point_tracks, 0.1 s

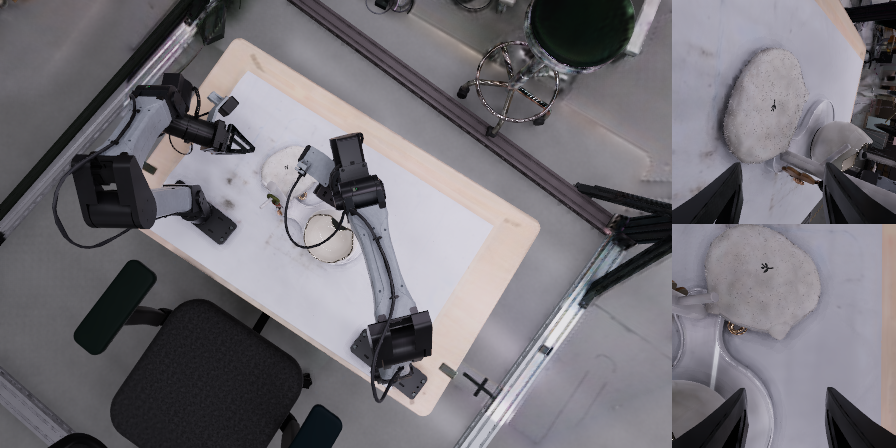R -16 -103 883, -31 -20 93, 52 -85 -1, 49. L -220 -182 927, 79 22 57, 56 10 -82, 51. Camera 1008, 0 -10 -99
0: (346.6, 184.8, 0.772)
1: (321.1, 192.1, 0.883)
2: (336.7, 166.3, 0.883)
10: (195.2, 130.3, 0.858)
11: (250.4, 147.5, 0.898)
12: (239.6, 149.3, 0.956)

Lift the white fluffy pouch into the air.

0: (342.6, 174.0, 0.810)
1: (317.1, 189.6, 0.918)
2: (328.0, 162.8, 0.923)
10: (197.5, 137.8, 0.877)
11: (252.2, 152.5, 0.904)
12: (243.8, 156.1, 0.965)
